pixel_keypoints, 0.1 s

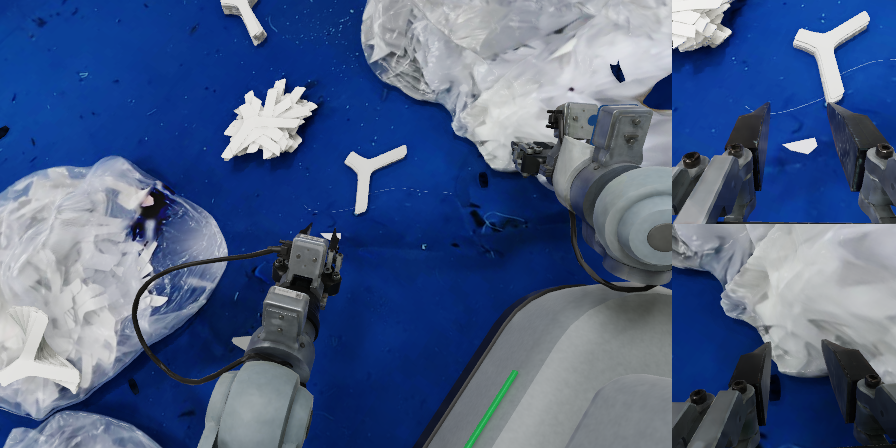R 296 -124 673, 0 -40 92, 100 0 0, 33. L -21 10 653, 17 -59 79, 98 21 -6, 35. Camera 758, 0 -22 -98

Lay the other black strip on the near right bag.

R703439539653405533689406533 L456615480496532481457518480
